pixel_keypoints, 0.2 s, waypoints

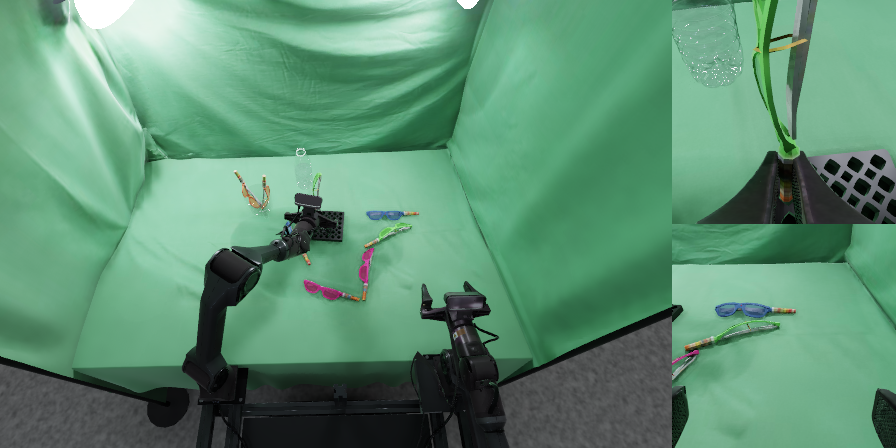R 280 164 926, -6 -63 78, 100 -5 4, 100. L -63 -44 1175, 18 -42 89, 98 16 -12, 9. Camera 1026, -2 -53 -85

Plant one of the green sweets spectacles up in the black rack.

R625656500 L470506507482484508476482507
